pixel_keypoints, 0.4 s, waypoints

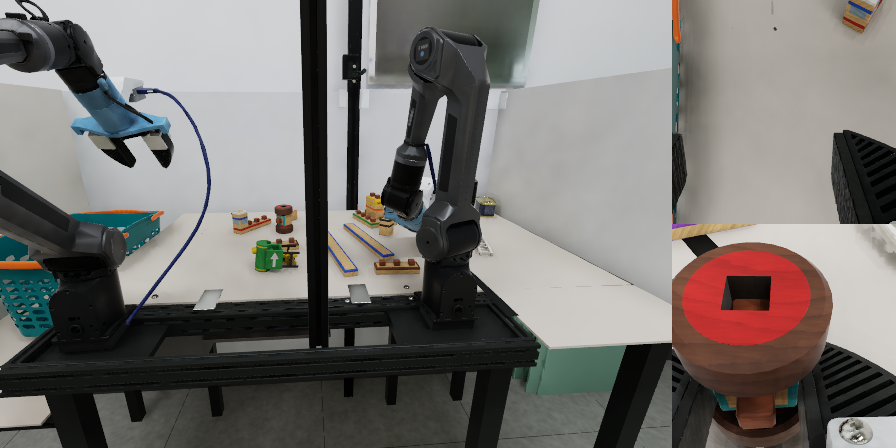R 233 15 840, 44 26 86, 85 20 -49, 31. L -387 -130 673, 1 51 86, 100 0 -1, 59. Camera 318, 0 -95 -31

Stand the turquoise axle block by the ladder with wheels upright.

R601472477597499474604499497 L278337500333406500293406500
